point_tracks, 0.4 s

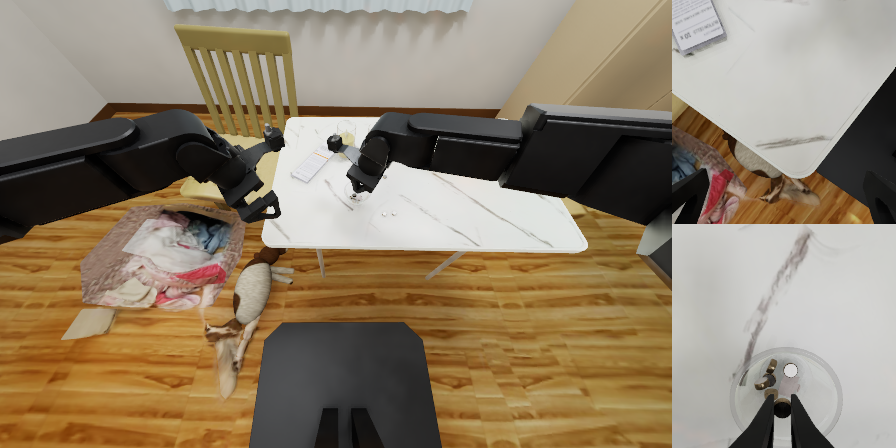R 56 -90 535, -20 39 90, 50 -75 44, 10. L -146 -56 434, 28 30 91, 57 71 -41, 99. Base. Camera 468, 0 -50 -87
0: (376.0, 155.3, 0.427)
1: (355.6, 192.0, 0.528)
2: (361.0, 183.9, 0.541)
10: (217.8, 163.6, 0.325)
11: (277.6, 217.0, 0.409)
12: (252.3, 178.3, 0.458)
base: (0.000, 0.000, 0.000)

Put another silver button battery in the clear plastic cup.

0: (375.7, 156.9, 0.433)
1: (355.0, 195.3, 0.531)
2: (363.0, 183.3, 0.551)
10: (217.8, 163.5, 0.324)
11: (277.6, 217.0, 0.409)
12: (252.2, 178.2, 0.458)
